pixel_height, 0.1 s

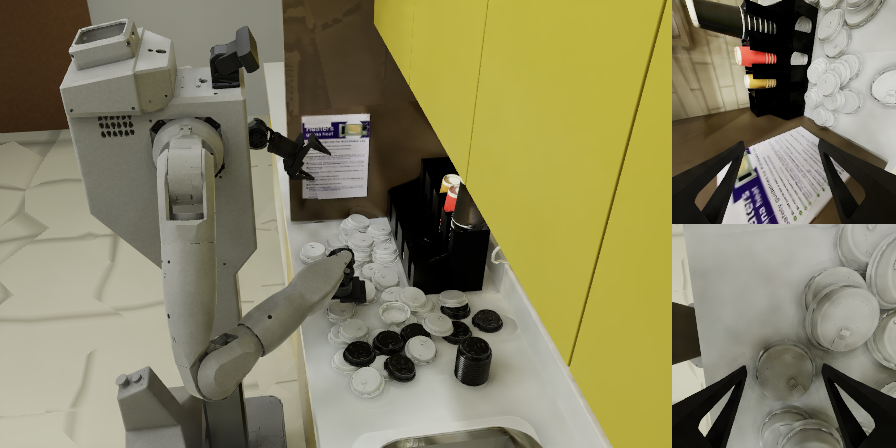R 11 1272 1473, -2 93 38, 100 0 5, 89. L -49 1005 1772, 83 55 12, -54 84 -8, 89. Camera 1305, 0 56 83, 100 0 0

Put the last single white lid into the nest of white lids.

R340306024499500500501 L319165300
